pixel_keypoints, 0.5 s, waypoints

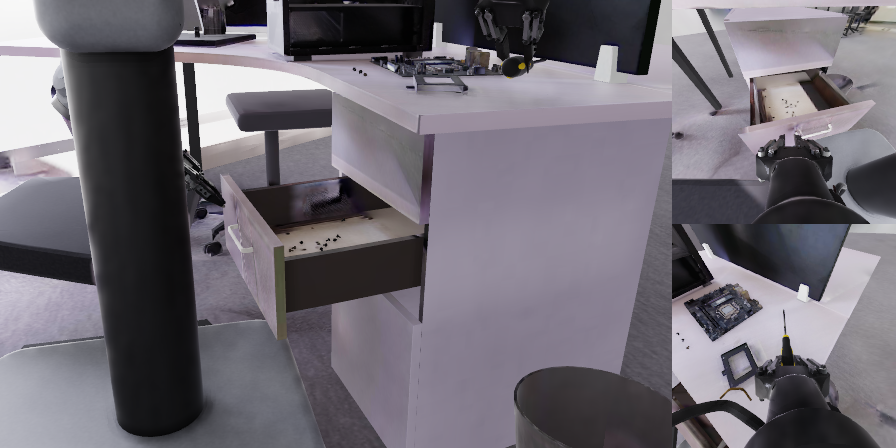R 265 -231 865, 32 57 76, 83 22 -51, 27. L -214 -42 1094, 69 63 34, 12 37 -92, 20. Camera 150, 1 -93 -37

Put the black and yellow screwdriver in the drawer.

R673160498674263491687265506 L334401500384472498386460502
